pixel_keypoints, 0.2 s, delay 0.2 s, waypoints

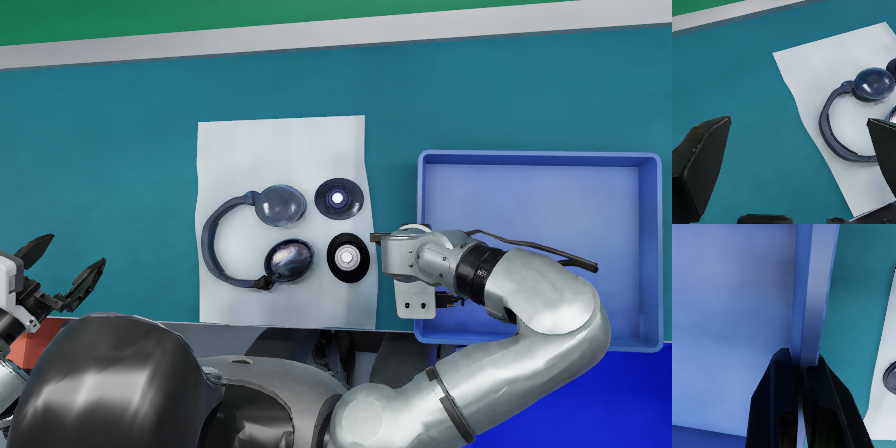R 122 30 770, 25 -1 97, -97 -1 25, 3. L -343 38 705, 44 -68 58, 90 37 -25, 82. Camera 850, -20 -9 -98

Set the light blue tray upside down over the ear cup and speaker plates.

R561513342553511377538511368 L166652500
